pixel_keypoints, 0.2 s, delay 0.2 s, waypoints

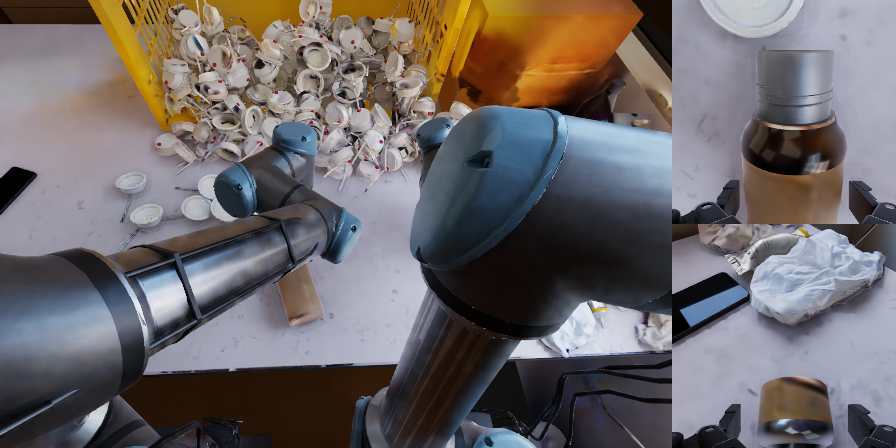R 342 32 834, 48 68 55, -54 73 -42, 87. L -104 88 772, -11 76 64, 91 -18 37, 88. Camera 759, 3 -50 -87

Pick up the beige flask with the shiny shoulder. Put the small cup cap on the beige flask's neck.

R627470504647500502633545504 L456502505476555503433570506
